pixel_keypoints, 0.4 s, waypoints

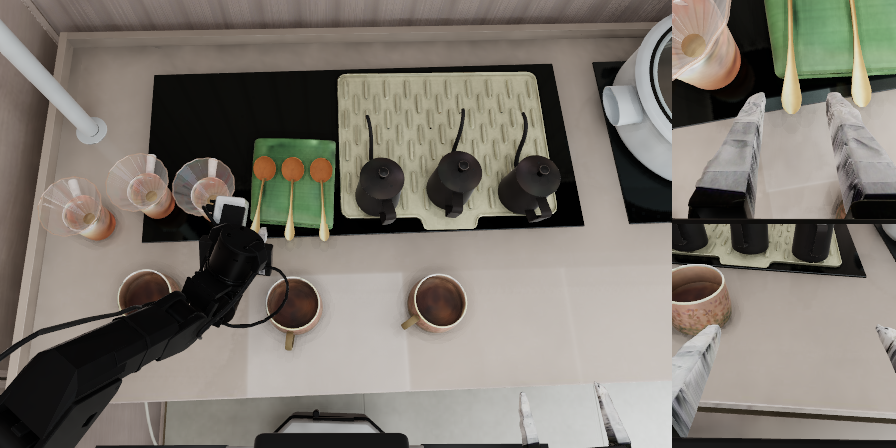R 310 238 682, -7 -89 46, 100 -8 0, 101. L -140 11 797, 8 -49 87, 99 13 -2, 39. Camera 853, 1 -30 -95

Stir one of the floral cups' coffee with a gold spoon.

L396573514431513512398507512
